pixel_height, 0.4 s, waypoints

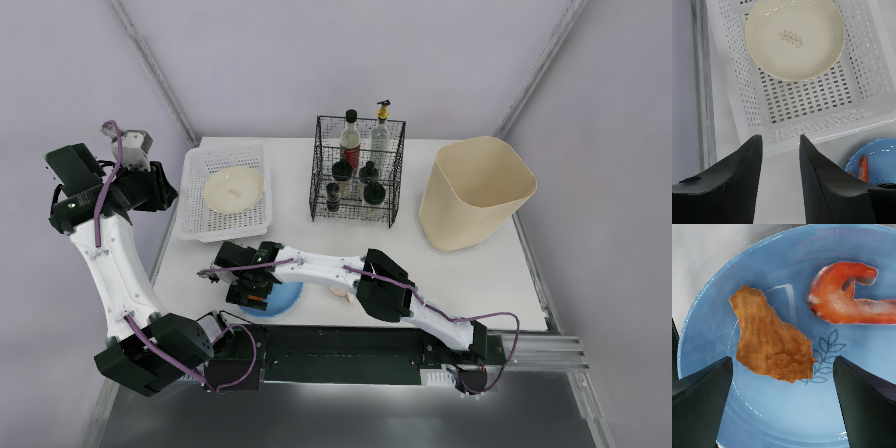R -218 807 265, -43 90 5, 12 0 99, 73. L -392 547 417, 8 56 83, 100 0 -10, 26. Camera 837, -1 86 51, 100 1 0

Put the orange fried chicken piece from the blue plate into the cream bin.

R260291023502501503501 L167191290500500500500
